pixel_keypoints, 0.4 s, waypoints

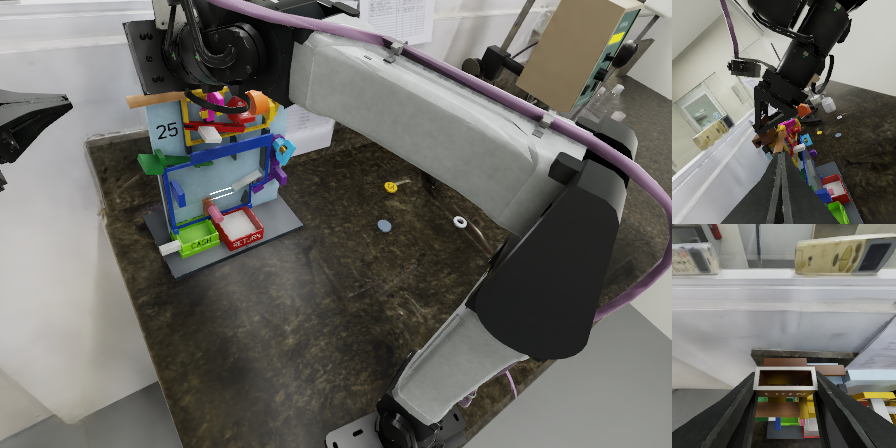R -202 -198 451, -62 -29 73, 78 -34 52, 44. L -275 -116 372, 79 -45 42, 48 87 2, 0. Camera 597, 20 -64 -74

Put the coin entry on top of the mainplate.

R371243511328253537345250486 L104391502226337501216310501
